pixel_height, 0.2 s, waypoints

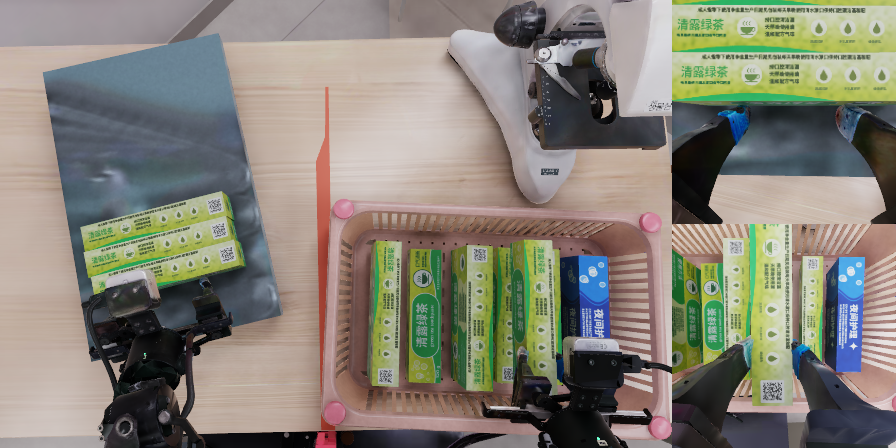R 238 569 -81, 2 84 54, 100 0 -3, 26. L -213 624 -6, -16 78 61, 97 0 25, 80. Camera 714, 0 99 13, 100 0 0

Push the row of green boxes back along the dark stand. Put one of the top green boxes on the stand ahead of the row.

R539357147501500500474 L171297100501502501499
